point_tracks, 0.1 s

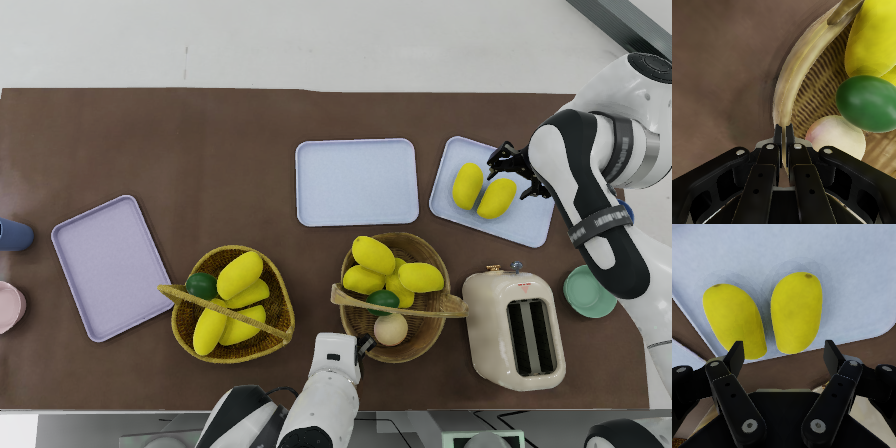R 376 -83 783, -13 35 93, 84 54 -9, 79. L 40 252 746, 22 -7 97, 71 -68 -21, 6. Camera 851, 2 -16 -99
0: (542.3, 158.1, 0.672)
1: (486.4, 174.8, 0.787)
2: (525.8, 198.3, 0.779)
10: (343.5, 370.0, 0.630)
11: (359.5, 339.6, 0.743)
12: (350.7, 347.1, 0.749)

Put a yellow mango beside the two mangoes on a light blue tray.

0: (528.8, 174.6, 0.628)
1: (474.9, 188.1, 0.748)
2: (512.3, 219.8, 0.729)
10: (343.5, 369.9, 0.630)
11: (358.5, 340.5, 0.744)
12: (351.7, 346.2, 0.748)
